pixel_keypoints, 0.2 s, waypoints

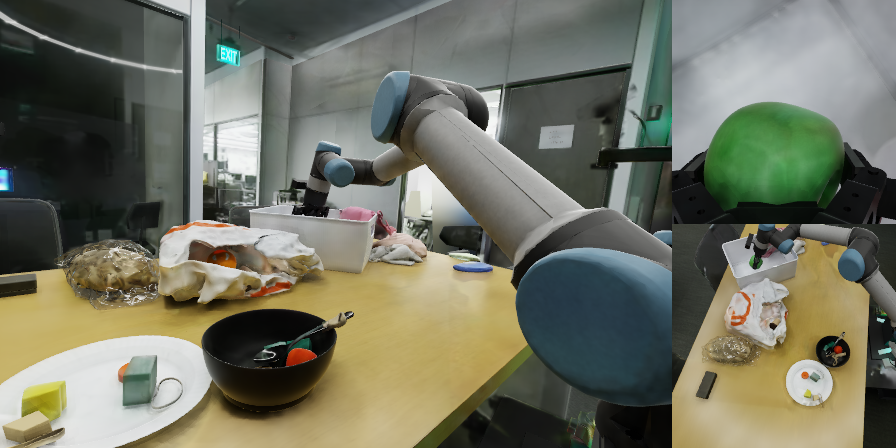R -102 25 1109, -28 90 34, 70 -5 72, 72. Camera 271, 7 -99 -13

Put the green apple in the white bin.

R480486507465535519477533494
